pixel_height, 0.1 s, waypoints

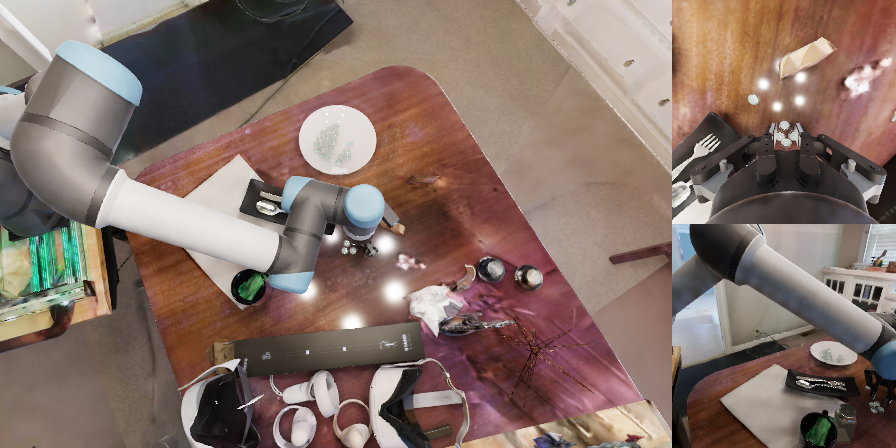R 53 915 211, 0 100 0, 60 0 -80, 30. Camera 948, 0 96 27, 100 0 0

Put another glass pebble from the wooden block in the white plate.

R356240026500501500501
